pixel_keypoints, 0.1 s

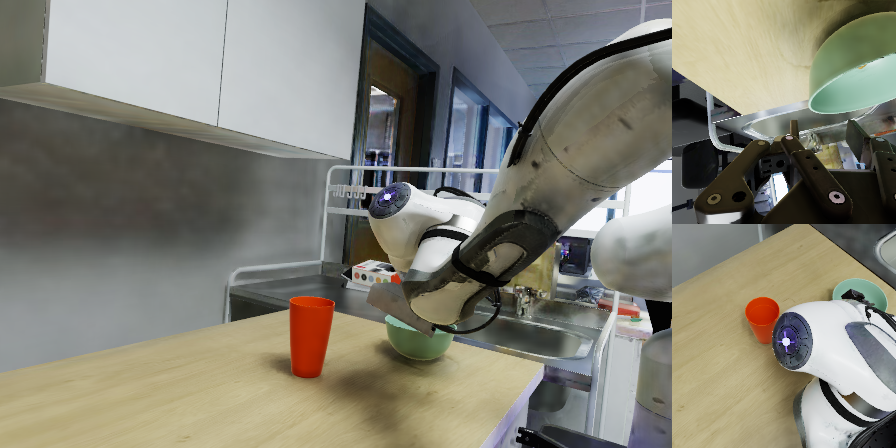R 216 173 881, 40 61 69, -68 -30 67, 49. Camera 307, 8 -100 -4

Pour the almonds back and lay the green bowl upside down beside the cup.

R596590502627650501595624505
